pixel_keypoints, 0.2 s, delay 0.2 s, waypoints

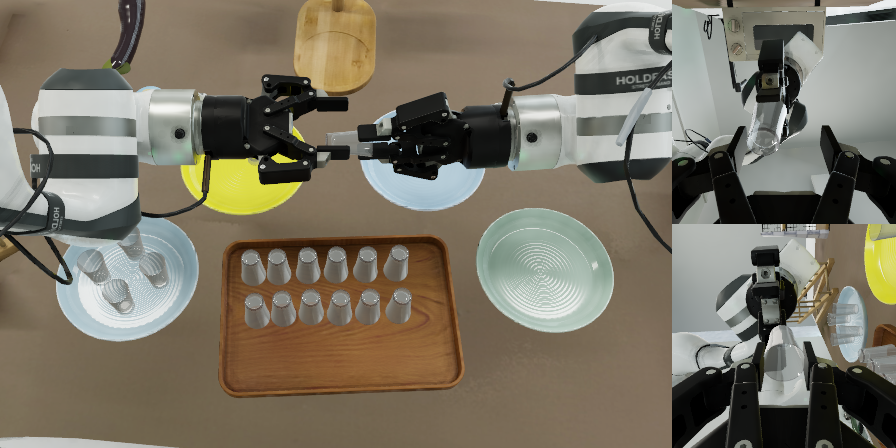R 37 -96 813, -100 5 -1, 2 52 85, 33. L 9 -113 808, 100 0 3, -2 -88 47, 68. Camera 850, 2 -49 -87

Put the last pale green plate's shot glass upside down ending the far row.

R631361501531355517530370483 L403364502504318506506412502
